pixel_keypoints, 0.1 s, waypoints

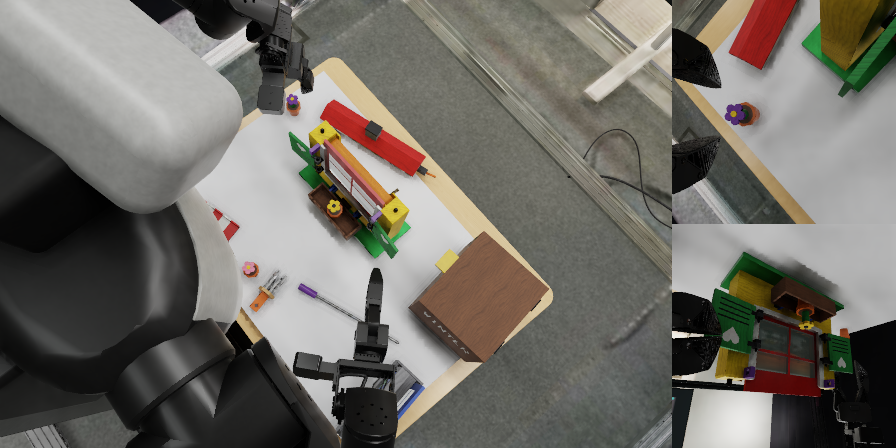R 76 95 977, 11 -82 56, 4 -56 -83, 0. L -100 -301 1139, 3 16 99, -99 -11 4, 48. Camera 1142, 0 -25 -97

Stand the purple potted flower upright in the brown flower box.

R535662500539578500540570500 L450274530440306527472312527
